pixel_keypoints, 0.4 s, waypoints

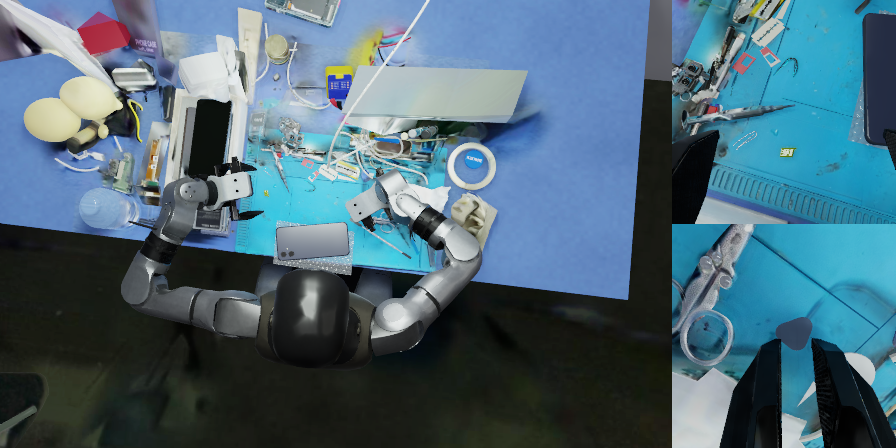R 101 -56 1399, -6 8 100, -50 -87 4, 13. L -161 -67 1285, 70 -8 71, 17 98 -6, 82. Camera 1409, 0 -4 -100

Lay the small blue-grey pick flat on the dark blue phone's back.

R544465476540482478535467478 L372454500426488500417414500
